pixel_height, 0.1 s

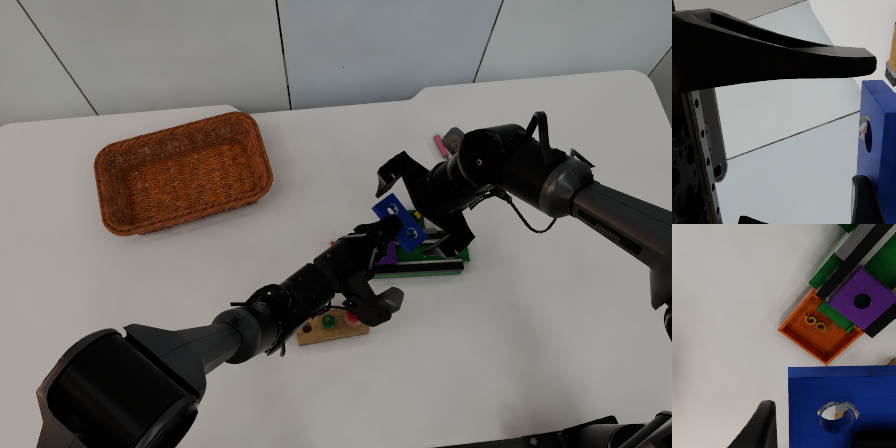R 102 662 281, -32 95 1, 62 21 -76, 98. L 78 673 273, 71 24 66, -32 95 1, 10. Camera 846, 0 92 38, 100 0 0

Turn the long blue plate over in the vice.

R401222172501500502501 L391227173500500500490
